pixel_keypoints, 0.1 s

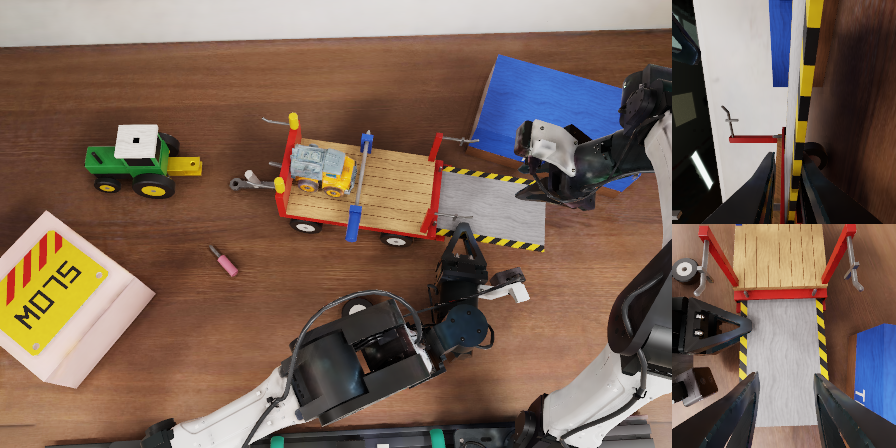R 276 -60 809, -57 18 80, 20 -92 35, 41. L 200 13 881, 15 -92 36, 1 36 93, 18. Camera 898, 0 -36 -93

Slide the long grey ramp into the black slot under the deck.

R777419525704482528706432527 L620639494622535498628520492
